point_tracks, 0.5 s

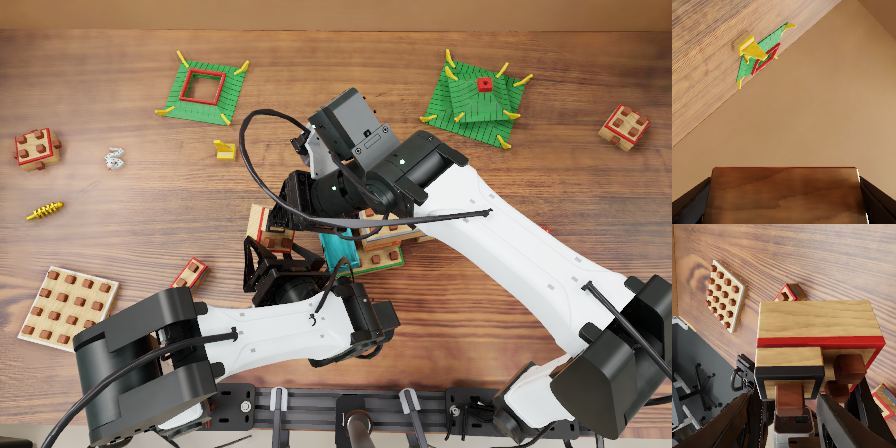R -68 -5 665, -68 29 68, 72 8 69, 30. L -98 32 718, -48 -68 55, -71 -7 -70, 63. Camera 837, -1 -36 -93
0: (347.3, 191.0, 0.584)
1: (271.0, 218.7, 0.648)
2: (300.0, 221.9, 0.682)
10: (305.6, 309.5, 0.652)
11: (244.9, 244.8, 0.689)
12: (290.7, 246.9, 0.747)

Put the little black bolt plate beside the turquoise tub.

0: (349.6, 192.4, 0.579)
1: (280.2, 222.2, 0.651)
2: (291.9, 223.5, 0.665)
10: (302.9, 309.7, 0.657)
11: (251.9, 249.7, 0.711)
12: (274.9, 250.5, 0.741)
